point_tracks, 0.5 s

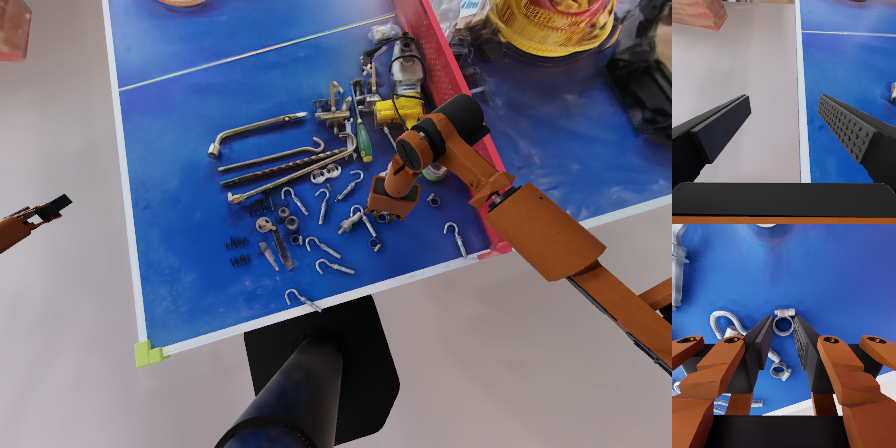R 113 -17 650, 5 22 97, 97 22 -10, 23. L -602 -40 561, -16 -50 85, 95 -32 -1, 72. Base. Camera 651, -5 -23 -97
0: (389.8, 201.8, 0.534)
1: (373.9, 215.0, 0.653)
2: (391.3, 218.8, 0.648)
10: (-3.9, 235.3, 0.459)
11: (69.6, 197.8, 0.561)
12: (28.2, 211.7, 0.562)
base: (0.000, 0.000, 0.000)

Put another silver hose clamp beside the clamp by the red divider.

0: (390.8, 195.9, 0.500)
1: (374.6, 210.9, 0.619)
2: (391.3, 214.5, 0.615)
10: (-3.9, 235.2, 0.459)
11: (69.6, 197.7, 0.561)
12: (28.2, 211.6, 0.562)
